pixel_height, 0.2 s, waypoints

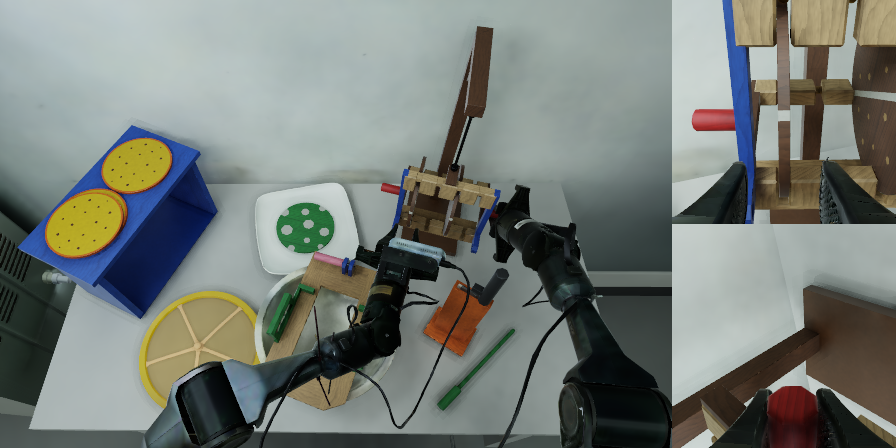R 302 755 470, -3 68 74, -22 71 -66, 17. L 110 715 405, 29 17 94, 95 1 -30, 29. Camera 944, -2 86 51, 100 2 0

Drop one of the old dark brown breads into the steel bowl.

R498214189500500500483 L406231229500500500501
